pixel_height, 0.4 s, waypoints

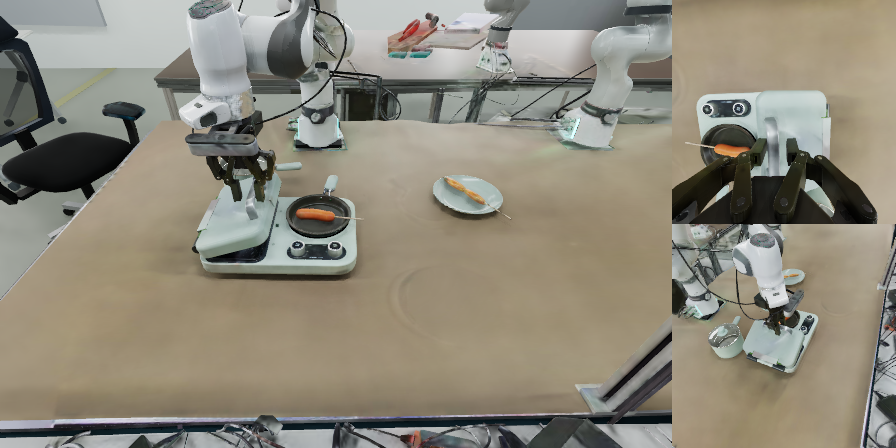R -191 451 643, 2 100 0, -100 2 4, 32. Camera 619, 0 64 77, 100 0 0

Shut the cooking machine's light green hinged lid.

R263204139500497502501
